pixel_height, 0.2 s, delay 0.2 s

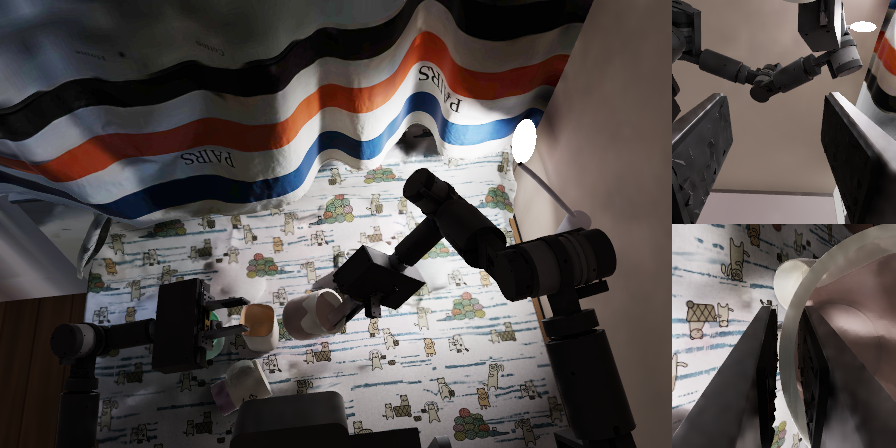R -17 1063 398, -66 64 -40, -67 -74 -8, 8. L -189 975 372, 94 -33 4, -5 -3 100, 41. Camera 1233, -2 87 49, 100 2 0

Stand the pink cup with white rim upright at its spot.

R355322143479526468492 L240315258500500500499
